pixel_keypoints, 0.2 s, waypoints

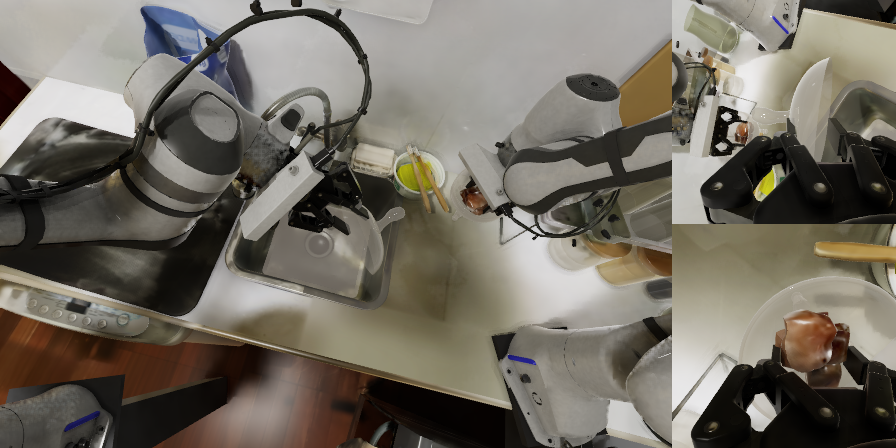R 348 -63 748, -5 39 92, -36 -87 34, 70. L 29 -6 522, 71 46 53, -69 58 43, 40. Camera 885, 6 -39 -92

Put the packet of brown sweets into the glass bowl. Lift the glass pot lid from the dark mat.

R667421502645473511634448492 L463439500512500485522489516
